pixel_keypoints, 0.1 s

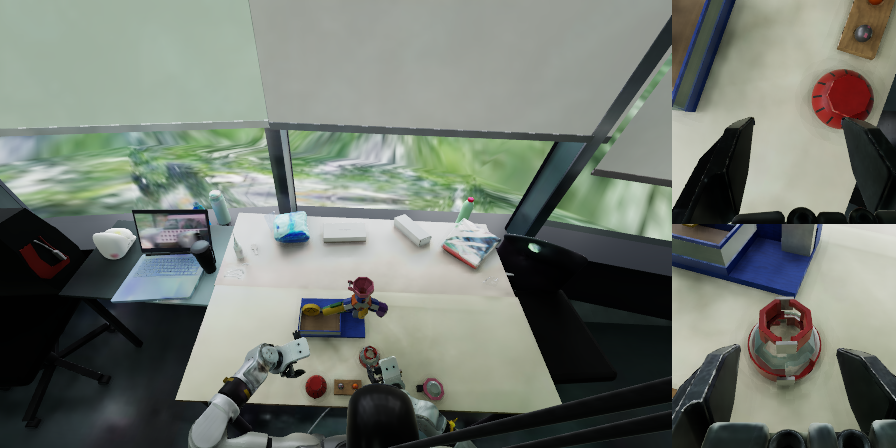R 125 426 910, -28 -25 93, 95 -23 22, 54. L -101 399 865, 49 41 77, 31 74 -60, 49. Camera 1016, 0 -70 -71

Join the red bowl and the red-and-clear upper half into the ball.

R559758500529719500554705502 L446701504469736495467694504
